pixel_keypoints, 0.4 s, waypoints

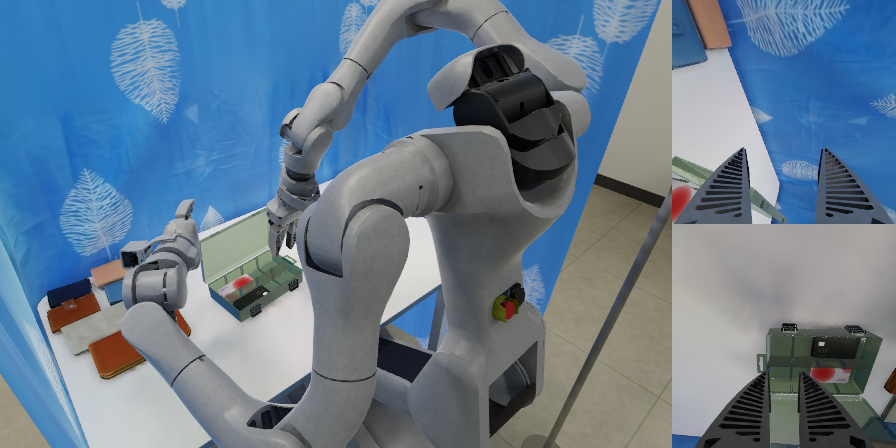R -129 57 1065, -23 67 70, -66 42 -62, 38. L -325 1 1000, -13 -30 94, -3 -95 -31, 94. Camera 756, 0 -83 -56

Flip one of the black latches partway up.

R451476484452516490431534486 L356535475361469478369547479
